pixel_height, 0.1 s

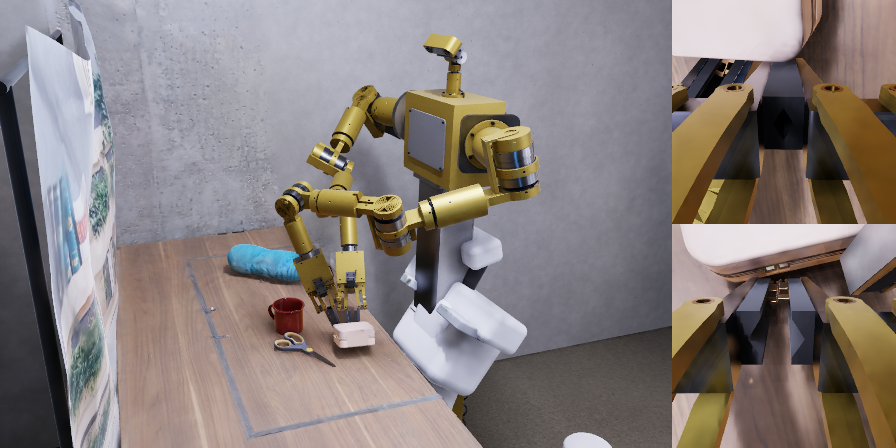R 49 886 1552, 4 80 -59, -100 6 1, 10. L 0 861 1544, 34 94 6, -92 34 -17, 0. Camera 907, 0 34 94, 100 0 0

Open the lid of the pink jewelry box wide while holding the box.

R353330021500500500490 L336320058499500500500
